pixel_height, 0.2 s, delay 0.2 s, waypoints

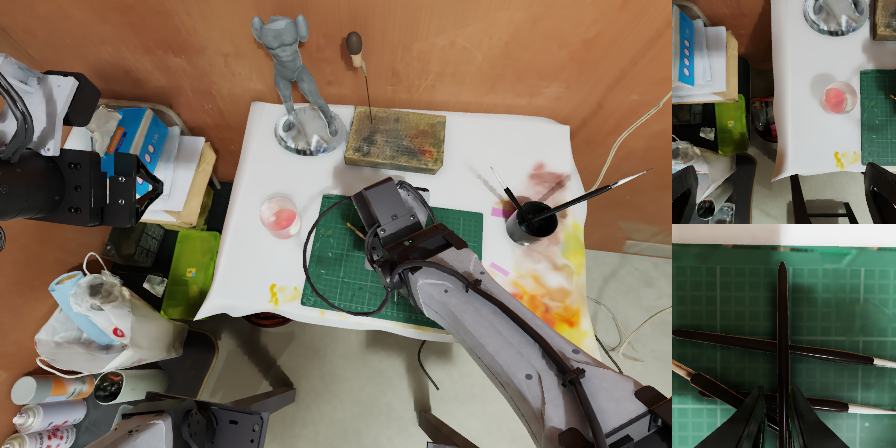R 61 600 189, 5 92 38, 99 1 -16, 16. L -275 337 188, 7 88 47, 99 0 -15, 98. Camera 638, -7 93 36, 100 8 0

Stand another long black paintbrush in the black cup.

R400247022500499499501 L111183301
